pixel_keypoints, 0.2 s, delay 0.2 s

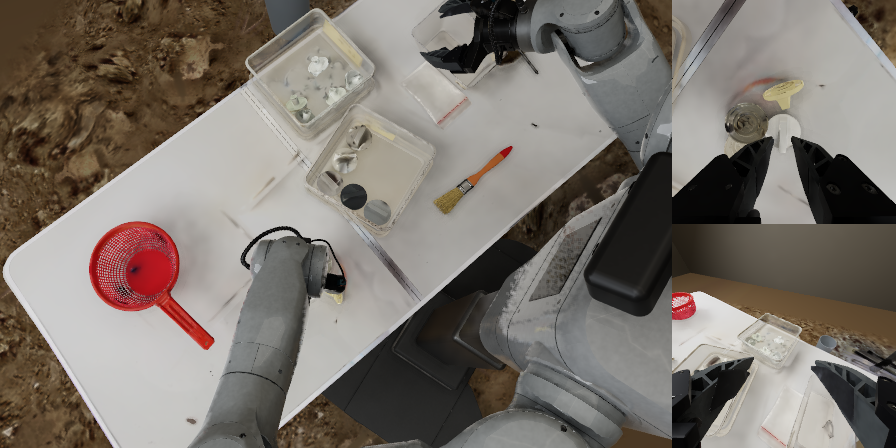R 172 -321 919, -74 -17 65, 36 -92 17, 79. L -62 117 1024, 1 22 98, -14 97 -21, 22. Camera 1060, 0 -23 -97

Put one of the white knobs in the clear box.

L464583510468607509470579508
